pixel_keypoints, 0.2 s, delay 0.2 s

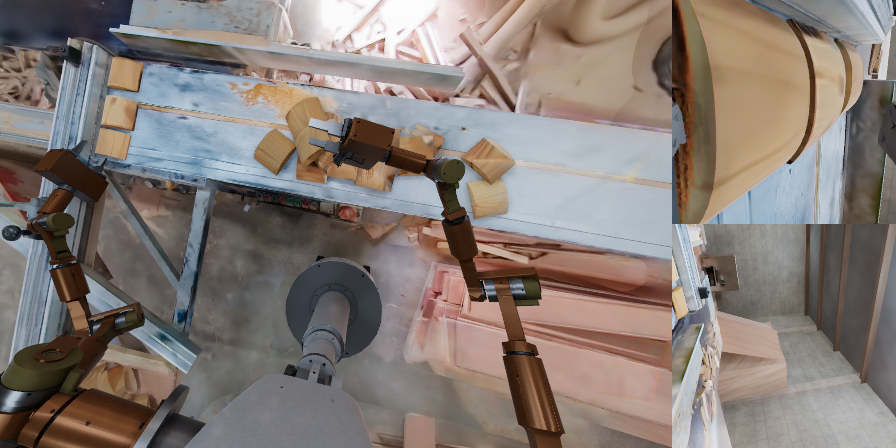R -45 -196 498, -96 -24 -12, 13 -1 -99, 84. L -823 -242 778, -1 -87 49, 2 -49 -87, 67. Base. Head 12 46. Camera 762, -8 -2 -100

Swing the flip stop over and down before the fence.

R531389500479378494480351507 L235441483240382477267414491 B500500500 E500500
